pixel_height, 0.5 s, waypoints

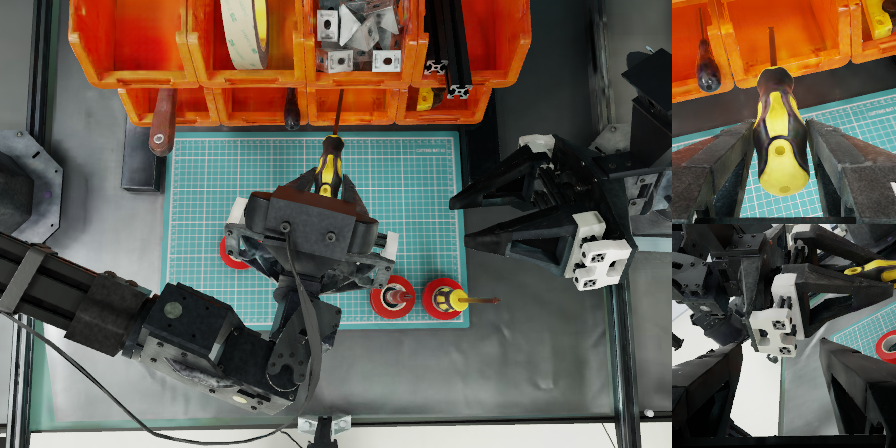R 128 390 70, -99 10 -14, -5 60 80, 43. L -1 454 115, 18 50 85, 98 2 -22, 27. Camera 678, 2 99 16, 100 -2 0

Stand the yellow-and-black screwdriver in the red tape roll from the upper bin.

R418241327417521503501 L312285327535530487473
